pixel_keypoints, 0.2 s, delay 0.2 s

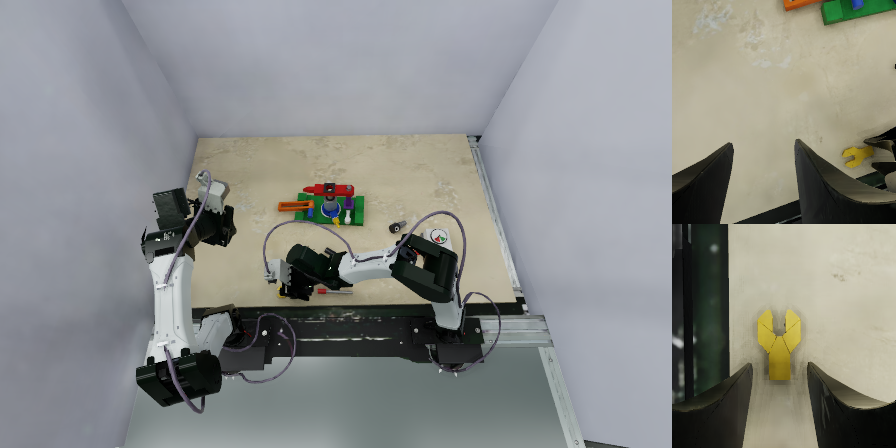R -135 200 963, -71 37 60, -3 -87 49, 41. L -296 11 850, 25 -26 93, 94 29 -17, 47. Camera 966, -1 -48 -88

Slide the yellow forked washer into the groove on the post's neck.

R482584505456615503456582507 L362527500401511501381502499
